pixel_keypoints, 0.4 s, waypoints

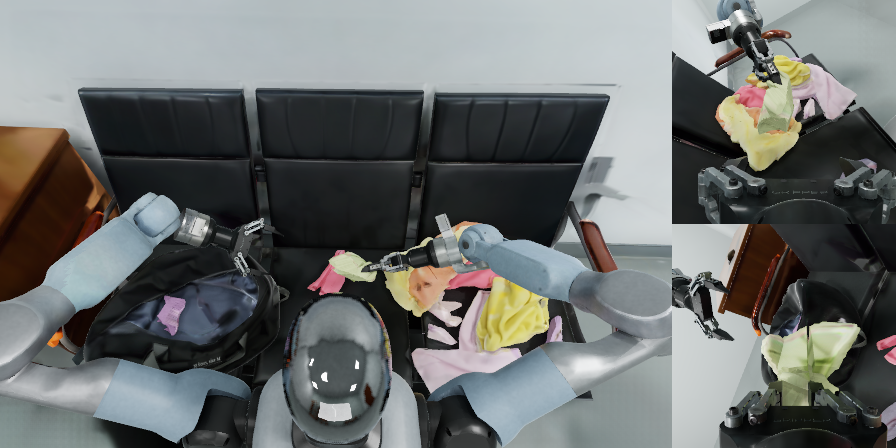R 72 121 1013, -92 26 29, 35 19 92, 26. L -145 77 981, 82 32 48, -27 95 -16, 100. Camera 1231, -1 -57 -82

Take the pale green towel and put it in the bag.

R558544497511560491512562469 L412510490448573487467500475
